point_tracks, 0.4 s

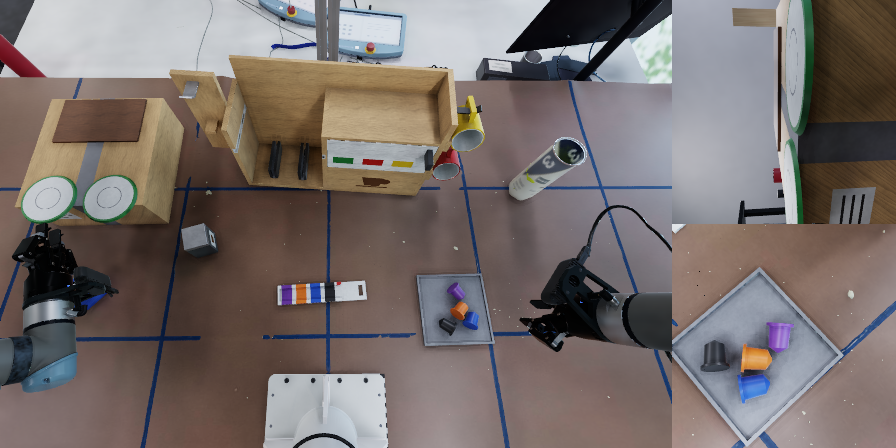R 400 182 642, -15 23 96, 64 -71 28, 43. L -634 17 694, -37 -84 39, 1 42 91, 30. Camera 811, 2 -34 -94
0: (585.9, 316.0, 0.527)
1: (524.7, 325.6, 0.633)
2: (539.2, 301.0, 0.651)
10: (49.3, 281.6, 0.646)
11: (58.1, 236.2, 0.717)
12: (38.8, 227.2, 0.671)

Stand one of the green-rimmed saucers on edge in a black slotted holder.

0: (585.9, 315.9, 0.527)
1: (524.7, 325.5, 0.633)
2: (539.3, 301.0, 0.651)
10: (50.6, 260.9, 0.670)
11: (58.9, 218.9, 0.740)
12: (40.5, 209.1, 0.695)
